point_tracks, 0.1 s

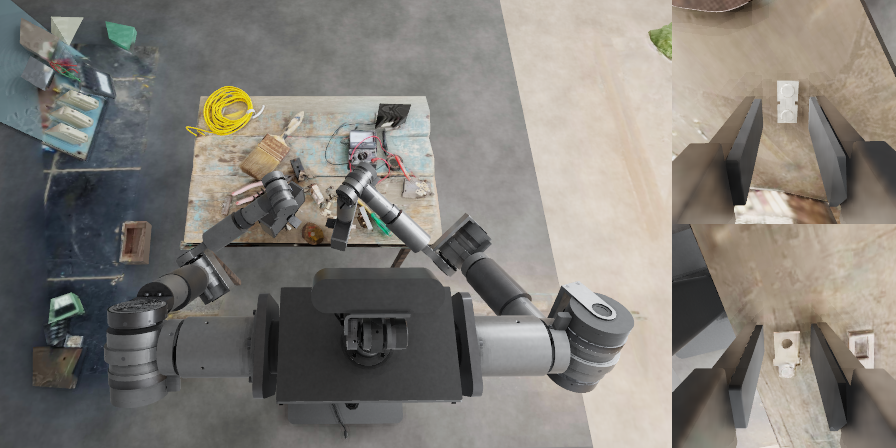R 24 34 1255, -1 35 94, 25 -91 34, 22. L -154 0 1252, 0 36 93, -58 76 -29, 21. Camera 1203, 1 -35 -94
0: (344.6, 221.0, 1.143)
1: (341.9, 240.6, 1.248)
2: (345.1, 228.7, 1.262)
10: (282.7, 209.0, 1.140)
11: (283.4, 228.9, 1.246)
12: (291.5, 219.1, 1.258)

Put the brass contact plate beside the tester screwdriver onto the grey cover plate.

0: (345.0, 221.0, 1.145)
1: (342.3, 240.4, 1.250)
2: (345.4, 228.8, 1.264)
10: (282.7, 209.1, 1.140)
11: (283.5, 228.9, 1.246)
12: (291.4, 219.1, 1.258)
